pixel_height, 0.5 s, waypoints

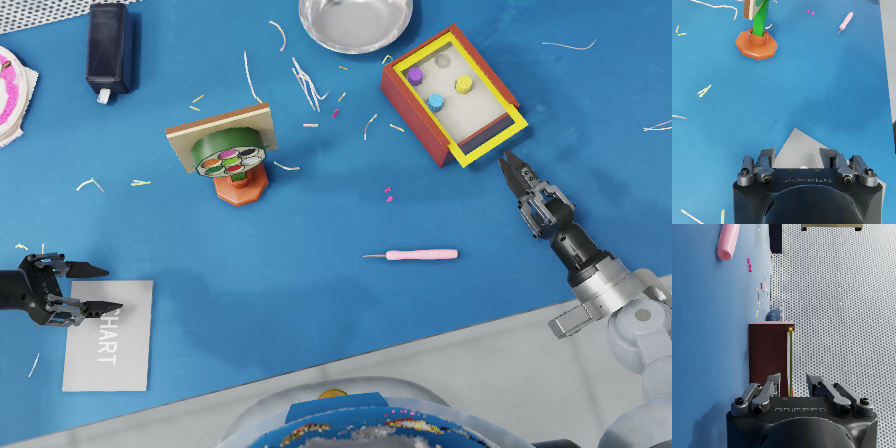R 237 957 355, -56 0 83, 0 -100 -1, 31. L -308 982 181, 65 75 15, 47 -24 -85, 54. Camera 1021, 0 96 27, 100 0 0

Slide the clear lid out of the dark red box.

R491142063500500500499 L111290029500500500499
